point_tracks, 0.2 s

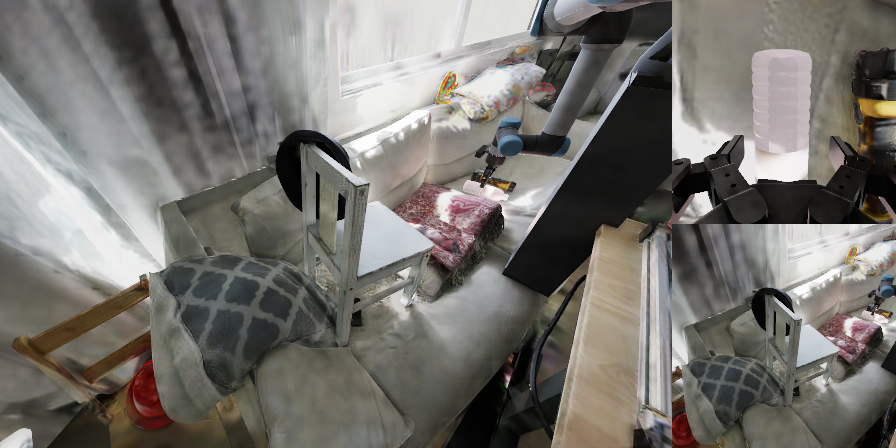R 734 -205 1207, 6 73 68, 68 -53 51, 76. Camera 822, -6 -73 -68
0: (494.9, 160.0, 1.126)
1: (482.0, 186.6, 1.183)
2: (489.1, 177.9, 1.232)

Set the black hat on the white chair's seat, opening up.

0: (496.8, 148.9, 1.076)
1: (483.2, 177.3, 1.133)
2: (490.5, 168.6, 1.182)
